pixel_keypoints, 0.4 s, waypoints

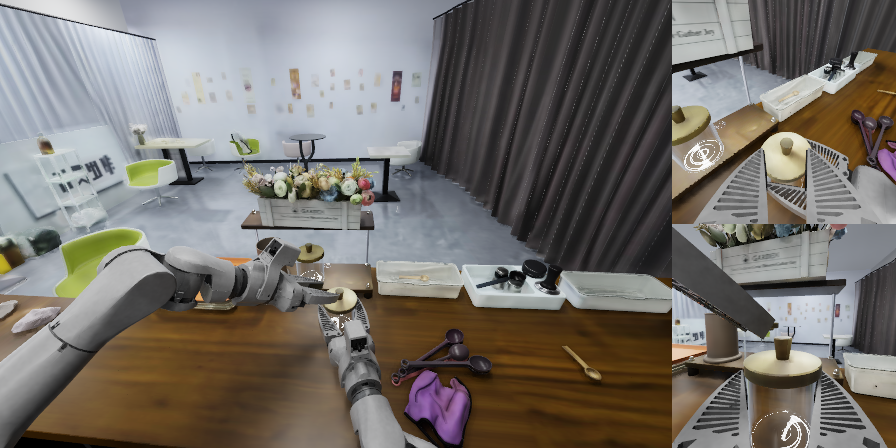R 8 221 726, -19 -41 89, 98 -11 16, 94. L -25 166 667, 63 25 73, 65 33 -68, 52. Base. Camera 609, -2 -89 -46

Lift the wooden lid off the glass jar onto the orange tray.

R514676500483628501522618499 L458596517504614510485591517 B500500500
